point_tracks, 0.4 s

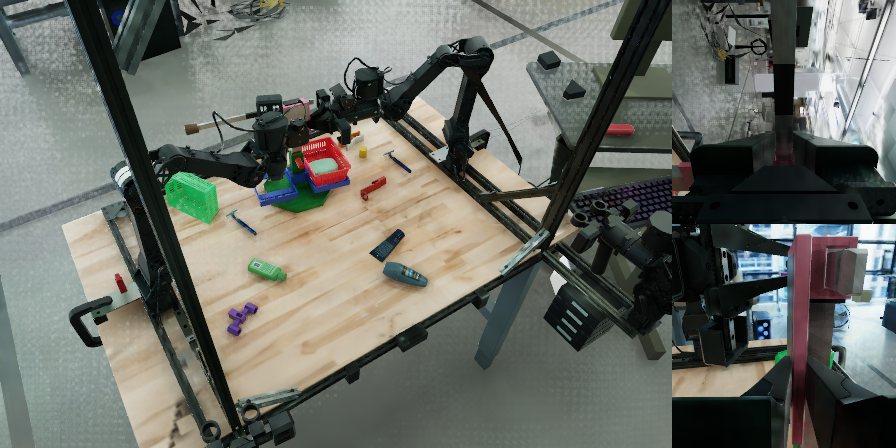R -77 -260 1317, -93 28 -24, -37 -68 63, 6. L -162 -274 1259, -12 -73 67, 0 -68 -74, 14. Camera 1036, 0 -67 -74
0: (349.1, 113.0, 1.346)
1: (308.1, 126.5, 1.308)
2: (304.6, 120.8, 1.325)
10: (272.4, 143.5, 1.178)
11: (269.9, 107.4, 1.246)
12: (271.1, 118.9, 1.271)

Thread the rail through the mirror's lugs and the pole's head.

0: (348.8, 113.3, 1.346)
1: (308.8, 128.3, 1.304)
2: (303.4, 119.3, 1.330)
10: (272.7, 143.5, 1.178)
11: (270.4, 109.7, 1.251)
12: (271.2, 116.5, 1.266)
